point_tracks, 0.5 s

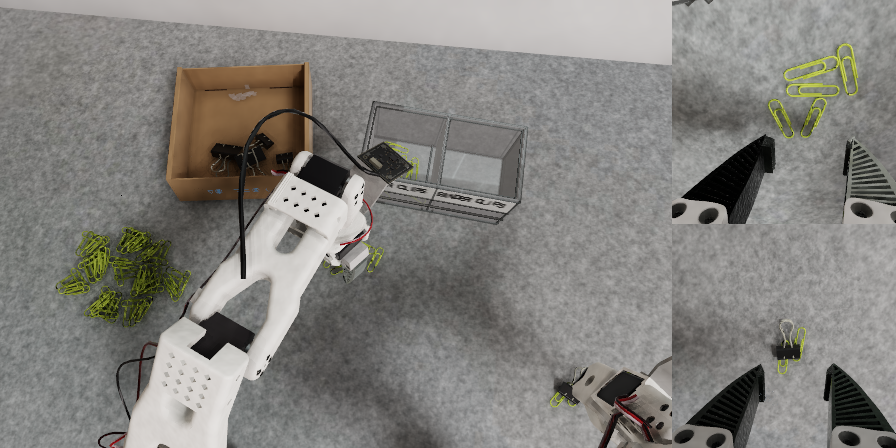R 229 150 389, 20 13 97, 76 60 -24, 36. L -3 33 480, -1 40 92, 70 66 -28, 40. Camera 497, -3 -31 -95
0: (681.4, 449.7, 0.273)
1: (577.7, 378.4, 0.396)
2: (637.3, 424.6, 0.382)
10: (334.1, 205.7, 0.370)
11: (353.6, 275.5, 0.472)
12: (313.8, 236.6, 0.488)

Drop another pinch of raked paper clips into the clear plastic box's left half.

0: (680.7, 449.8, 0.273)
1: (576.9, 378.4, 0.396)
2: (637.0, 425.0, 0.383)
10: (334.5, 205.7, 0.372)
11: (353.7, 275.5, 0.474)
12: (313.9, 236.8, 0.491)
